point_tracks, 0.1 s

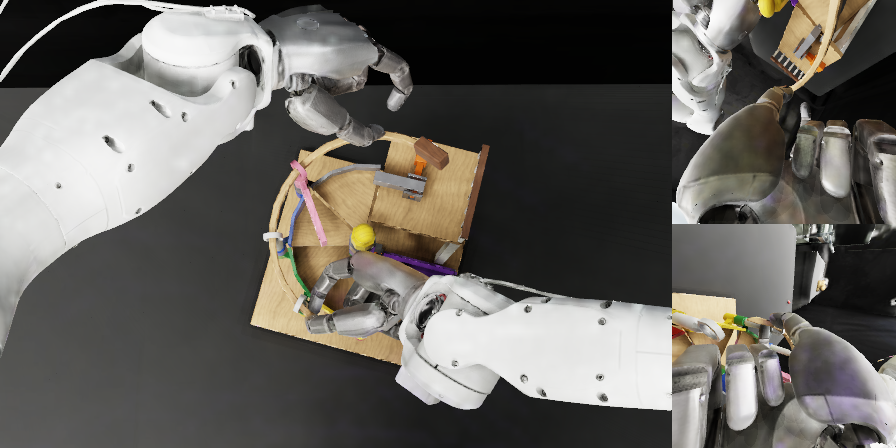R -30 102 846, -77 42 48, -21 54 -81, 8, tips -44 -86 191, -41 -100 191, -26 -77 96, -8 -80 90, 10 -86 79. L 50 -109 764, 50 47 73, 47 -85 22, 23, tips -46 79 193, -44 109 193, -25 79 99, -6 81 93, 14 87 84. Camera 1030, 0 -20 -98
0: (395.4, 272.8, 0.788)
1: (312.8, 306.6, 0.857)
2: (306.9, 322.1, 0.834)
3: (-0.044, -0.086, 0.191)
4: (-0.041, -0.100, 0.191)
5: (-0.026, -0.077, 0.096)
6: (-0.008, -0.080, 0.090)
7: (0.010, -0.086, 0.079)
10: (324.6, 41.9, 0.676)
11: (394.0, 100.4, 0.769)
12: (375.0, 134.7, 0.759)
13: (-0.046, 0.079, 0.193)
14: (-0.044, 0.109, 0.193)
15: (-0.025, 0.079, 0.099)
16: (-0.006, 0.081, 0.093)
17: (0.014, 0.087, 0.084)

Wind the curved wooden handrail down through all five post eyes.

0: (395.6, 272.9, 0.788)
1: (312.0, 308.5, 0.854)
2: (307.7, 319.8, 0.838)
10: (343.3, 46.1, 0.674)
11: (411.6, 105.9, 0.766)
12: (390.5, 141.7, 0.755)
